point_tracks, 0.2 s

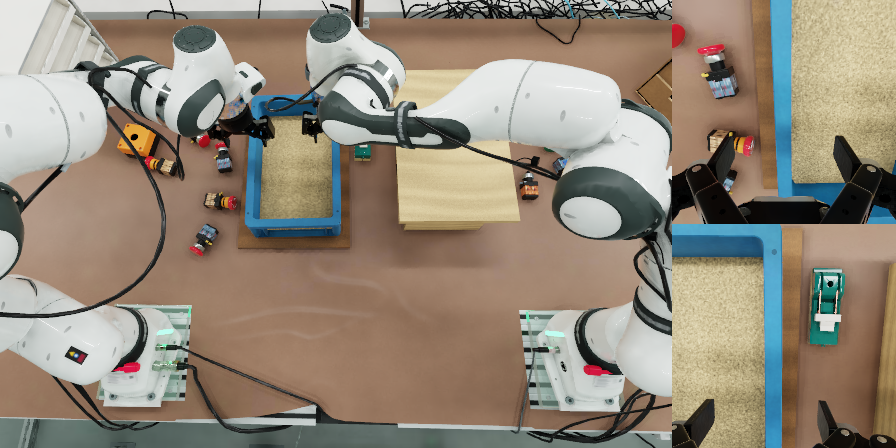R -3 -207 986, 1 31 95, 100 0 -1, 89. L -219 -196 994, 2 32 95, 100 0 -2, 89. Camera 1036, -2 -31 -95
0: (333.9, 111.3, 0.872)
1: (312.6, 139.7, 0.986)
2: (356.9, 139.5, 0.985)
10: (235.0, 117.0, 0.881)
11: (269.3, 144.5, 0.993)
12: (225.5, 144.8, 0.995)

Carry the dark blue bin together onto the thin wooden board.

0: (333.9, 111.3, 0.872)
1: (312.4, 139.7, 0.986)
2: (357.0, 139.5, 0.985)
10: (235.0, 117.0, 0.881)
11: (269.4, 144.5, 0.993)
12: (225.4, 144.8, 0.995)
